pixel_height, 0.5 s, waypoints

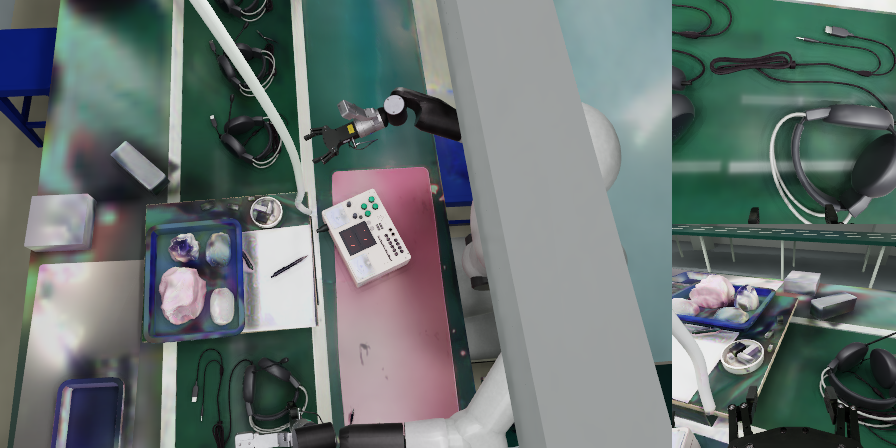R -65 1312 683, -91 25 -31, -33 -1 95, 69. L -114 1398 -54, -28 96 9, -12 -13 98, 69. Camera 1499, 0 94 33, 100 0 0

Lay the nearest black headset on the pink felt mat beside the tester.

L289425095501498496500
